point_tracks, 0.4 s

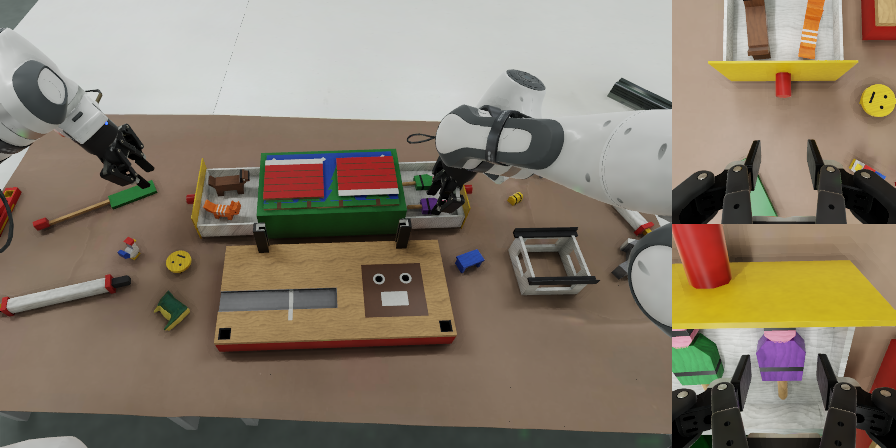R 223 -51 982, -25 55 79, 3 82 -57, 54. L -409 -104 924, 36 52 77, 4 82 -57, 45. Camera 827, 0 -57 -82
0: (459.1, 166.9, 0.887)
1: (431.4, 189.1, 1.003)
2: (436.4, 214.7, 0.961)
10: (101.5, 138.2, 0.831)
11: (142.2, 187.4, 0.906)
12: (148.6, 164.6, 0.942)

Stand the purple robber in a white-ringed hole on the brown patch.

0: (456.4, 168.2, 0.895)
1: (428.7, 190.4, 1.010)
2: (433.4, 215.6, 0.968)
10: (101.5, 138.1, 0.831)
11: (142.3, 187.2, 0.906)
12: (148.5, 164.7, 0.942)
